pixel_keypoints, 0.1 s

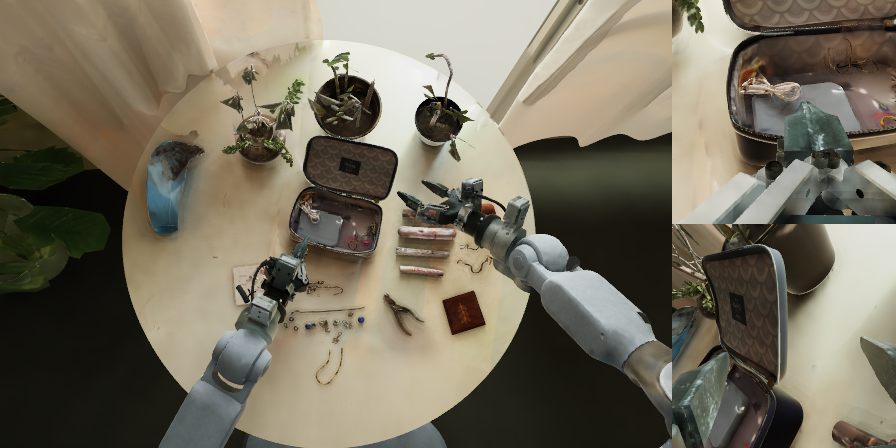R 157 -74 1295, -72 -47 51, 67 -32 67, 83. L -60 31 1301, 36 -71 61, 91 40 -8, 0. Camera 1353, 0 -20 -98

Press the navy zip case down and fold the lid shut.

R621482503557453501589430504 L447588502476525502467519502
